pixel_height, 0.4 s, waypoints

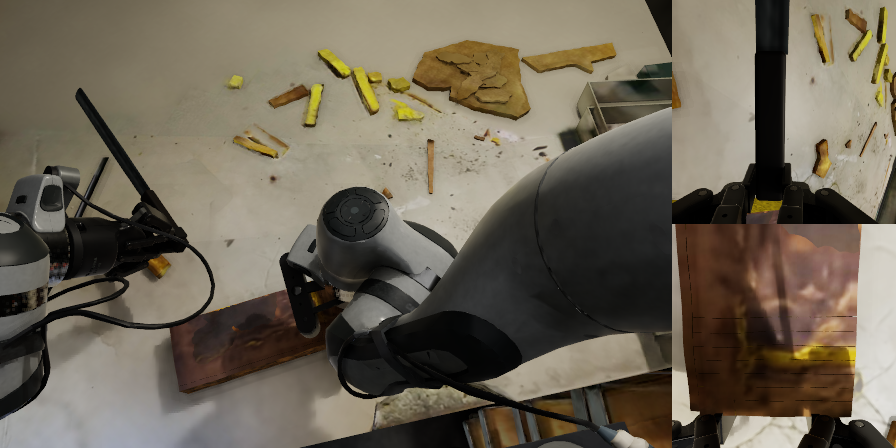R 21 751 198, 0 100 -2, -30 2 95, 61. L -250 616 268, 50 77 40, 59 -64 49, 25. Camera 772, 0 90 43, 100 0 0

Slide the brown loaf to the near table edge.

R301329021503507499501 L174240156500500500476
